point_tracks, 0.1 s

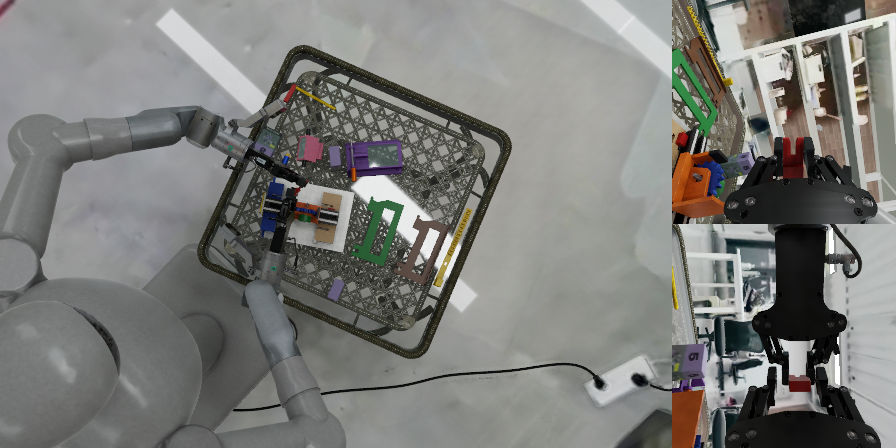R -100 -66 1322, 27 -95 -14, -13 10 -99, 37. L -80 -96 1313, 87 49 -7, -13 10 -99, 19. Camera 1491, 0 -10 -99
0: (277.9, 245.2, 1.338)
1: (294.3, 194.4, 1.350)
2: (289.0, 195.8, 1.294)
10: (254.7, 155.6, 1.321)
11: (298.9, 181.4, 1.294)
12: (302.2, 181.0, 1.332)

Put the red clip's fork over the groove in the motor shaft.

0: (278.4, 244.5, 1.336)
1: (293.1, 194.1, 1.330)
2: (291.3, 194.6, 1.310)
10: (254.8, 155.5, 1.321)
11: (299.7, 181.2, 1.303)
12: (301.4, 181.0, 1.323)
